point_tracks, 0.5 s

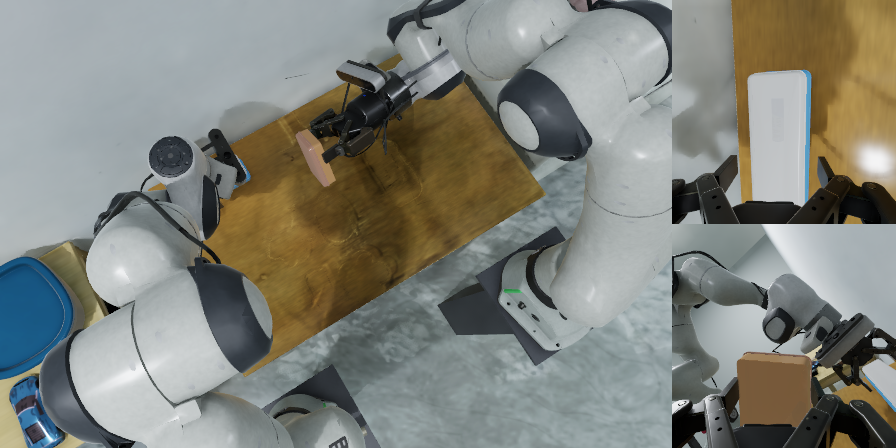R -44 -142 929, -76 59 -26, -58 -45 68, 76. L -302 -94 1106, -11 5 99, 51 86 1, 87. Camera 1103, 0 -23 -97
0: (359.8, 117.9, 0.960)
1: (327.4, 159.8, 0.896)
2: (300.3, 142.9, 0.962)
10: (195.6, 175.7, 0.987)
11: (216.9, 203.4, 1.107)
12: (193.2, 163.4, 1.105)

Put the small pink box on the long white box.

0: (359.8, 117.9, 0.960)
1: (321.5, 156.2, 0.910)
2: (305.7, 146.2, 0.949)
10: (191.7, 173.0, 0.934)
11: (217.4, 201.8, 1.053)
12: (191.5, 160.2, 1.053)
